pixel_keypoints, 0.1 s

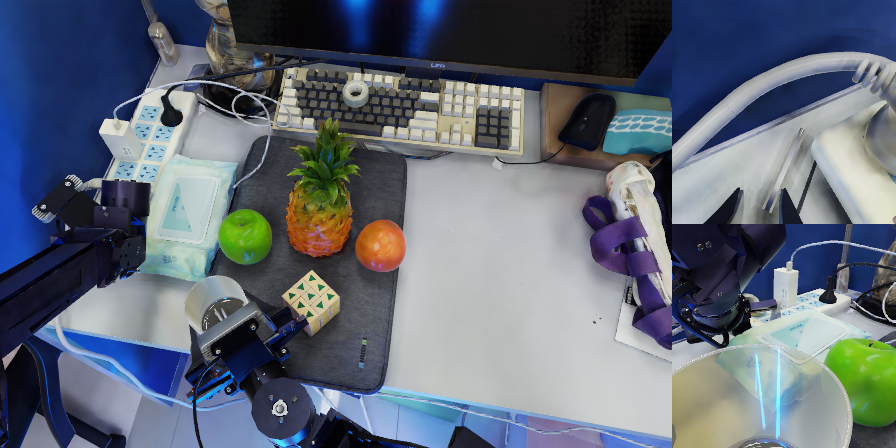R -150 120 686, -58 -66 48, 81 -52 26, 76. L -383 14 835, -58 -9 81, 58 -75 33, 18. Camera 764, 0 -47 -88

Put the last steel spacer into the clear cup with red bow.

R434744500369652508405618492 L280523506274494508255524507
